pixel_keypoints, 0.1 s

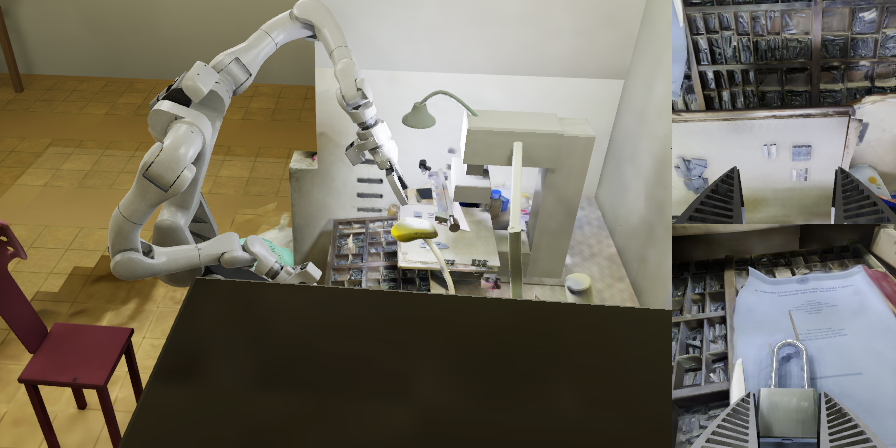R 18 286 1903, 77 62 15, -28 54 -79, 53. L 197 -90 1925, 45 76 47, 11 -57 82, 78. Camera 1217, 0 -83 -56

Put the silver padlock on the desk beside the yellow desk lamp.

R477595484511628475508639492 L550405500568440502567469498
